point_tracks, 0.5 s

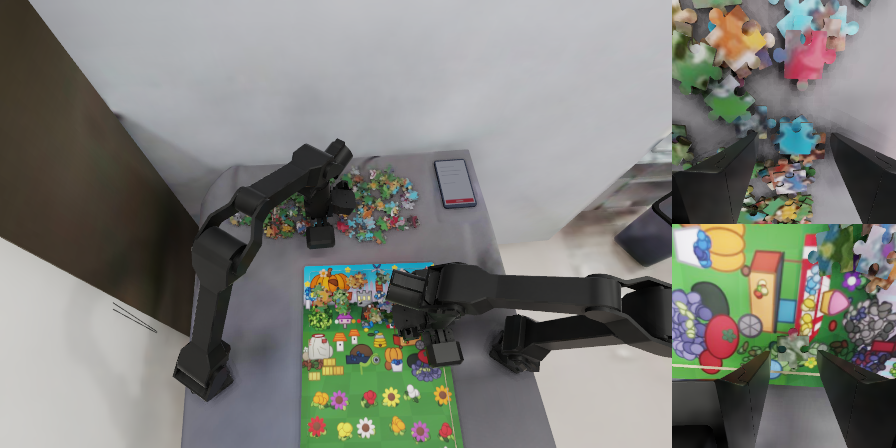R 195 211 806, 3 46 89, -12 -88 46, 36. L -42 1 933, 0 48 88, 10 87 -48, 55. Camera 847, -2 -46 -89
0: (440.8, 309.2, 0.700)
1: (431.6, 337.5, 0.793)
2: (425.4, 311.2, 0.819)
10: (316.6, 198.1, 0.827)
11: (319.9, 238.2, 0.915)
12: (317.5, 211.4, 0.950)

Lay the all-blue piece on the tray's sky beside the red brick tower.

0: (455.3, 349.8, 0.599)
1: (440.9, 376.5, 0.693)
2: (424.7, 347.9, 0.715)
10: (316.8, 198.3, 0.829)
11: (319.7, 235.5, 0.920)
12: (317.7, 214.6, 0.948)
